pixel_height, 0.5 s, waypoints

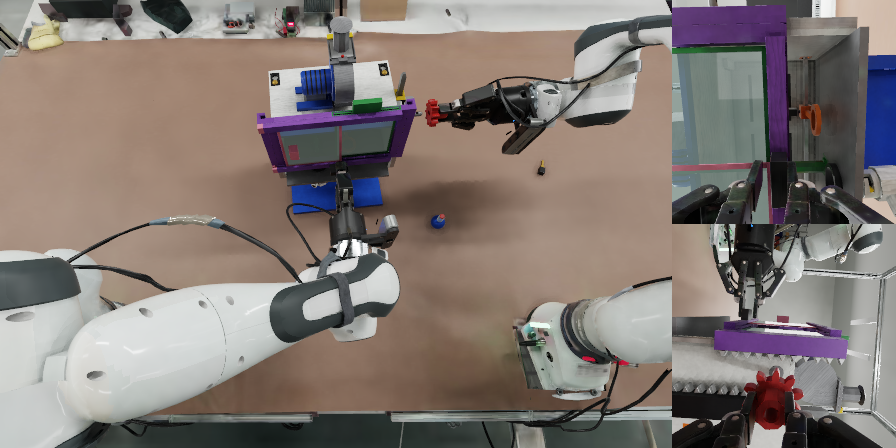R 224 609 480, -99 1 -11, 1 -99 -10, 24. L 6 675 375, -10 3 99, 0 100 -3, 21. Camera 935, -1 94 35, 100 1 0

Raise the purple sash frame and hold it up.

R443112326500500500476 L340157321504499501499
